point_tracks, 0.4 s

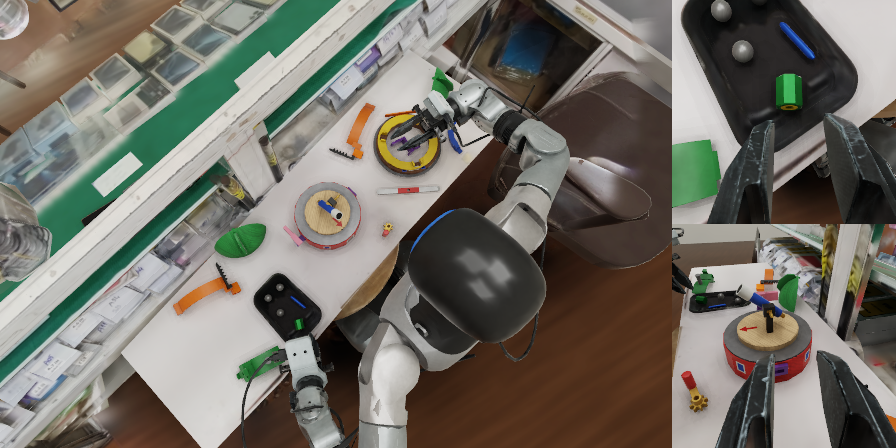R 126 -166 824, -86 51 4, -49 -84 21, 21. L -67 241 844, -16 -52 84, 97 -24 4, 25. Camera 919, 0 -24 -97
0: (449.9, 111.1, 0.819)
1: (403.8, 150.4, 0.819)
2: (393.1, 134.0, 0.828)
10: (309.8, 389.6, 0.743)
11: (314.0, 337.3, 0.845)
12: (293.0, 342.6, 0.843)

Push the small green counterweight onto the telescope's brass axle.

0: (449.8, 111.1, 0.819)
1: (403.7, 150.5, 0.819)
2: (393.0, 134.1, 0.828)
10: (307.6, 391.3, 0.742)
11: (311.2, 339.6, 0.845)
12: (290.6, 345.0, 0.842)
